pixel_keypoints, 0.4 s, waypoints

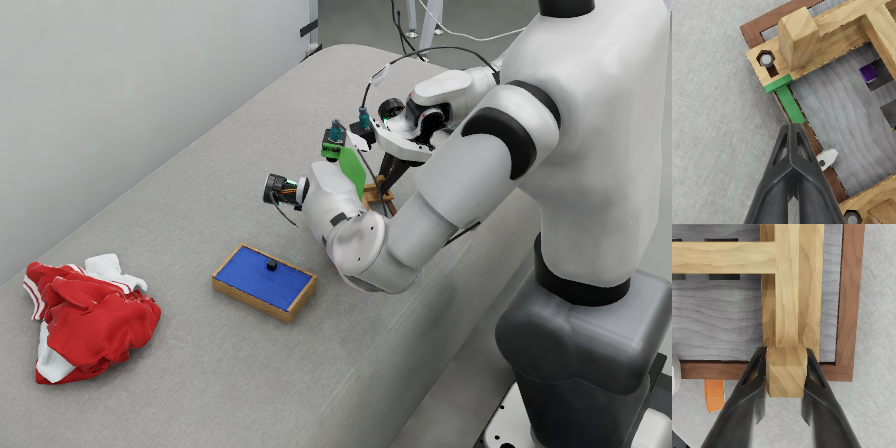R 67 -62 1393, -41 73 54, -31 -67 67, 14. L -13 -30 1325, 4 9 100, 98 19 -5, 0. Camera 895, 1 -77 -64

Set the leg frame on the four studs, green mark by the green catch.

R578352502545450506541437499 L487454500
